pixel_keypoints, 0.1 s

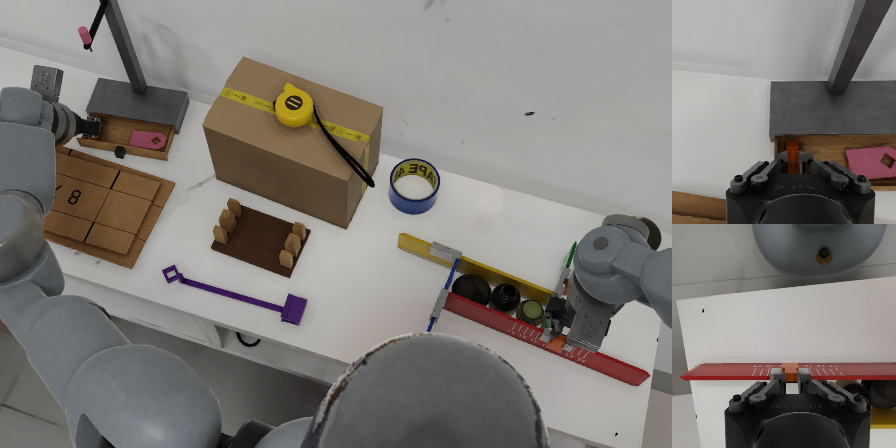R 350 179 1268, 0 44 90, -91 -37 18, 14. L -447 -184 1520, 11 -9 99, 98 18 -9, 14. Camera 1300, 0 -44 -90

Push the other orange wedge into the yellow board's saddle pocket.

R743632500729674501716667499 L232344487267349488253346488
